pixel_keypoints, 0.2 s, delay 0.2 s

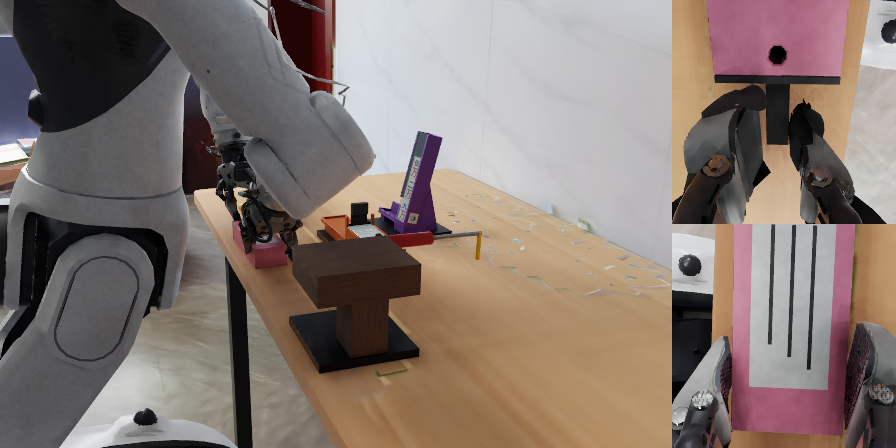R -126 39 1228, -24 58 78, 92 -12 37, 64. L -182 -8 1367, 13 99 -3, -93 11 -35, 12. Camera 442, 0 -95 -31

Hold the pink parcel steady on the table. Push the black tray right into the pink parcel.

R441474499418536506441530494 L401403499404492501413492498
